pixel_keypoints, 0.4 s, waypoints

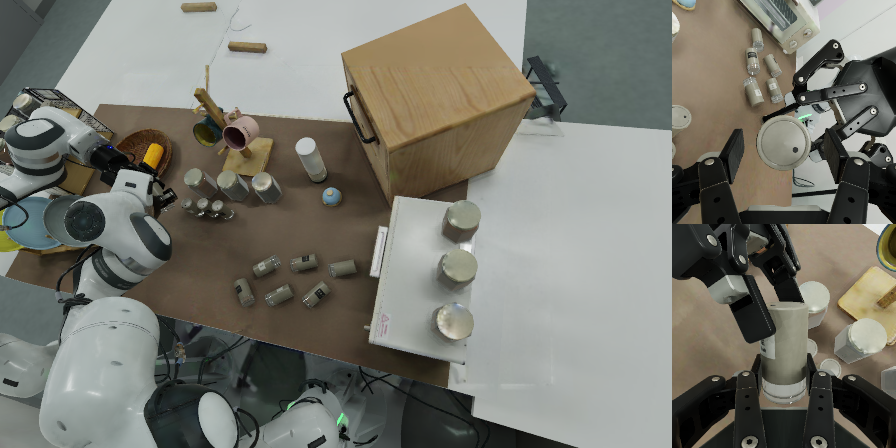R -477 -57 874, -14 -16 98, 85 -53 3, 40. L -502 -93 863, 82 57 4, -21 37 -91, 68. Camera 936, -17 -35 -92

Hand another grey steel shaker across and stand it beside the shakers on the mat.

R309475499326472500332466499 L280410500313450530321447470
